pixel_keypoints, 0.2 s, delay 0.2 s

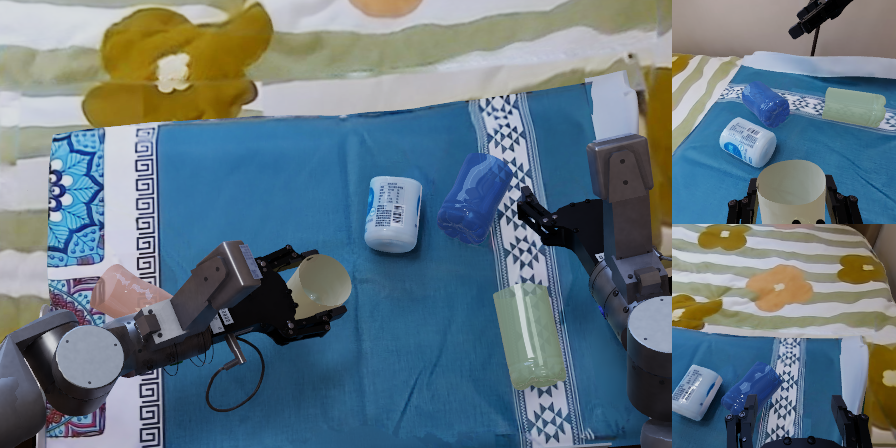R 233 -34 1022, -16 -55 82, 98 -19 6, 70. L -17 65 1047, 84 -23 50, 42 85 -30, 59. Camera 1121, 0 -35 -94

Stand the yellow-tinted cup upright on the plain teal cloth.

L383697533503692512478600511
